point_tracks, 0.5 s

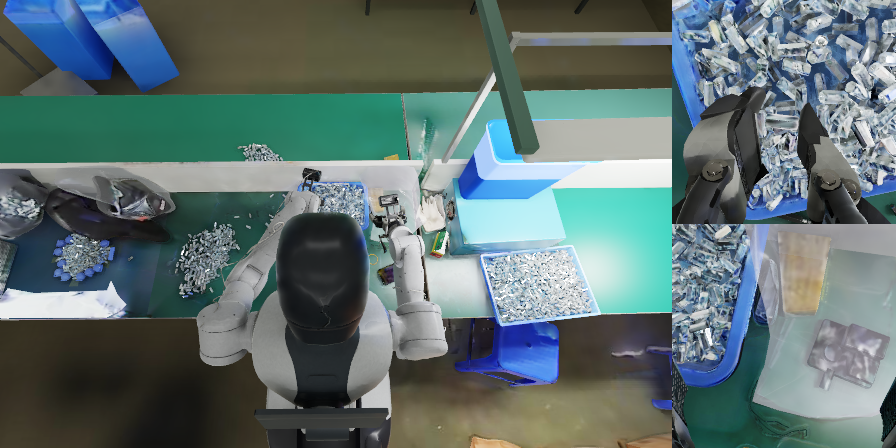R 193 -47 1237, -16 -52 84, 98 -16 9, 121. L -84 -99 1288, 11 -14 98, 98 20 -8, 18. Camera 1319, 0 -37 -93
0: (394.9, 228.1, 1.136)
1: (367.7, 214.7, 1.231)
2: (402.5, 209.1, 1.243)
10: (309.7, 201.7, 1.170)
11: (319.9, 200.7, 1.287)
12: (310.9, 198.9, 1.290)

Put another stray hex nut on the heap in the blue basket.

10: (324.3, 204.0, 1.170)
11: (331.5, 202.4, 1.287)
12: (326.8, 201.3, 1.289)
